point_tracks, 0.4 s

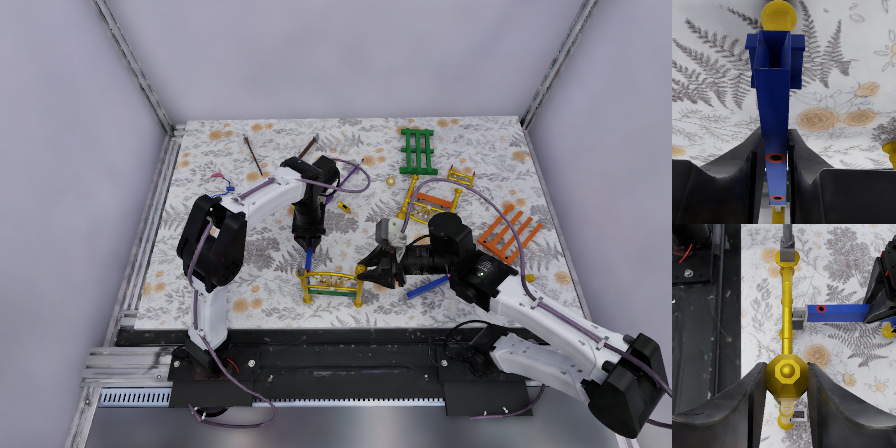R 54 93 802, -96 6 28, 9 -86 50, 25. L -65 56 993, 3 51 86, 100 4 -6, 13. Camera 949, -2 -51 -86
0: (422.2, 267.6, 0.768)
1: (361.8, 279.6, 0.791)
2: (363.1, 259.5, 0.813)
10: (305.9, 221.7, 0.890)
11: (317.0, 246.5, 0.992)
12: (304.1, 245.9, 0.994)

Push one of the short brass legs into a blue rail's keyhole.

0: (422.2, 267.7, 0.768)
1: (362.1, 273.9, 0.797)
2: (362.7, 265.0, 0.807)
10: (306.6, 223.5, 0.897)
11: (314.7, 247.8, 0.999)
12: (306.9, 247.4, 1.001)
